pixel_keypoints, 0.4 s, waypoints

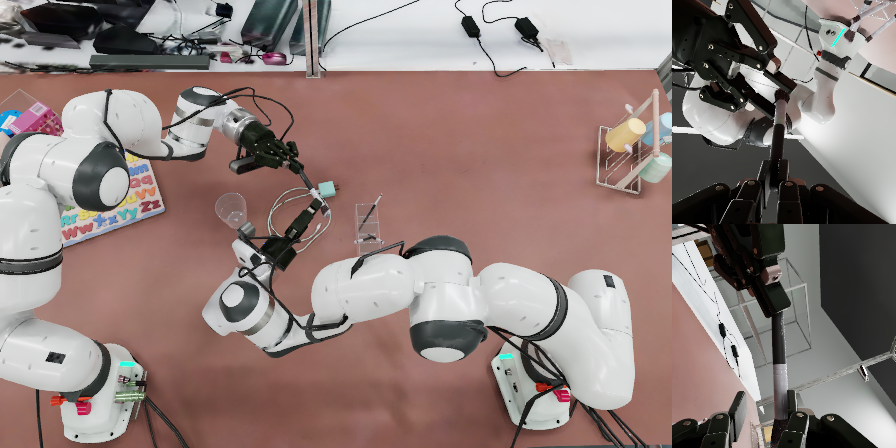R -49 -42 1091, 60 -76 24, 18 -16 -97, 39. L -92 -133 1091, 73 55 -41, 64 -34 69, 11. Camera 1220, 1 -43 -90

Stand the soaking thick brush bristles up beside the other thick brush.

R450529498478471499482464493 L427380499464414496458417503
